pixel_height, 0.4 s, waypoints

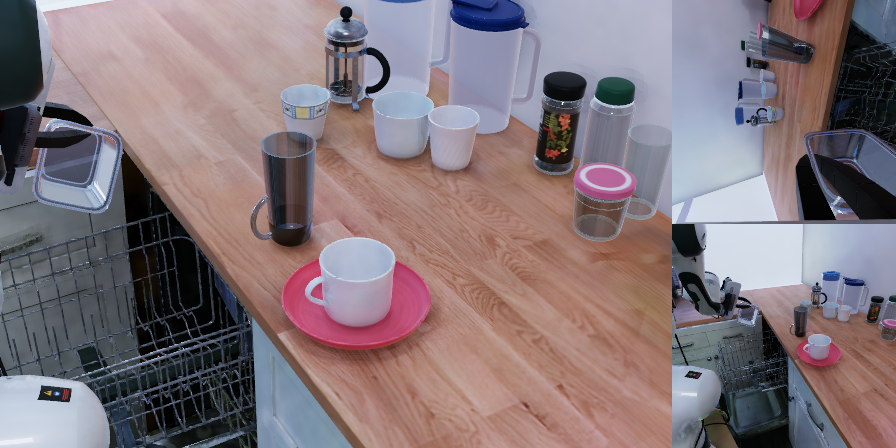R -368 656 1235, 59 44 68, -33 90 -29, 11. Camera 798, 0 55 83, 100 0 0

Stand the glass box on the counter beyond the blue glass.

R114104175462458453489
